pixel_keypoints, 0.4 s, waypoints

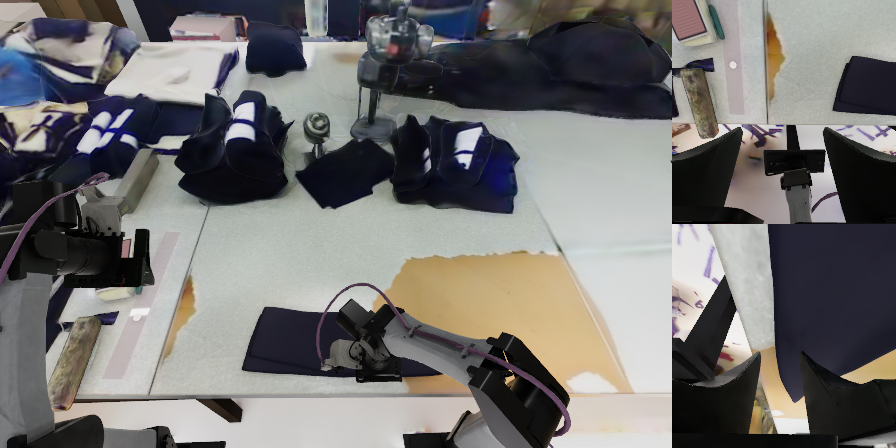R 131 350 800, 3 65 76, 0 -76 65, 41. L -399 103 635, 0 15 99, 100 -1 0, 87. Camera 883, 0 -63 -77

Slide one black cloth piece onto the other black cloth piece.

R568680452558727463558682466 L245582500
